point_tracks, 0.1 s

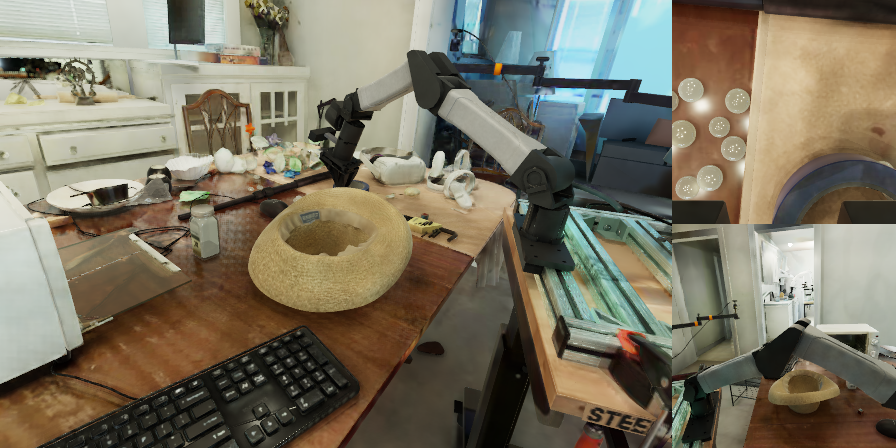R 19 -99 1073, -33 75 58, 61 -30 73, 15. Camera 389, 5 -91 -41
0: (357.5, 154.7, 1.004)
1: (339.0, 191.4, 1.061)
2: (346.1, 188.5, 1.086)

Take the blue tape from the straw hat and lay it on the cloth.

0: (359.2, 157.7, 1.009)
1: (342.8, 193.9, 1.070)
2: (346.8, 192.2, 1.085)
